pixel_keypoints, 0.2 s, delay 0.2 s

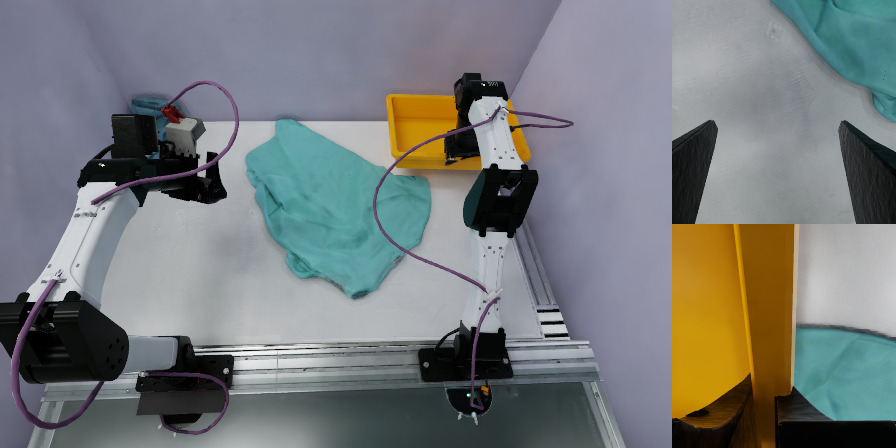R 310 -171 971, 23 38 89, -1 92 -39, 5. L -280 -77 780, 33 -17 93, 93 21 -29, 77. Camera 853, 1 -50 -86

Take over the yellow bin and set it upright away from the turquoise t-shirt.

R585391389584423404585432408 L344426496402451496371433500
